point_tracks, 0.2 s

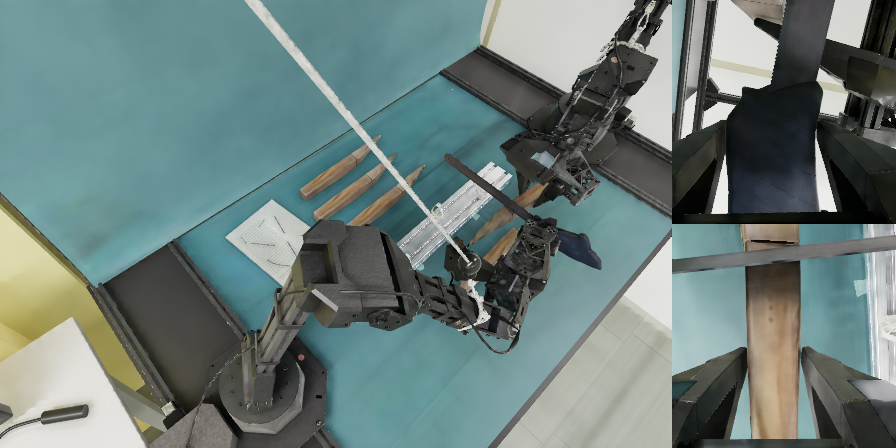R 356 -50 798, -11 62 78, -56 -69 47, 27. L 356 15 739, 58 -63 52, -12 -70 -71, 45. Camera 792, 0 -56 -83
0: (564.4, 147.0, 0.704)
1: (540.6, 205.1, 0.787)
2: (520.9, 188.3, 0.809)
10: (520.1, 282.2, 0.677)
11: (550.1, 219.4, 0.716)
12: (541.5, 245.7, 0.763)

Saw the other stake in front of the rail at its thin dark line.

0: (565.1, 146.7, 0.706)
1: (534.7, 200.1, 0.794)
2: (526.3, 192.9, 0.803)
10: (526.9, 297.2, 0.670)
11: (556.8, 244.2, 0.724)
12: (553.7, 252.2, 0.738)
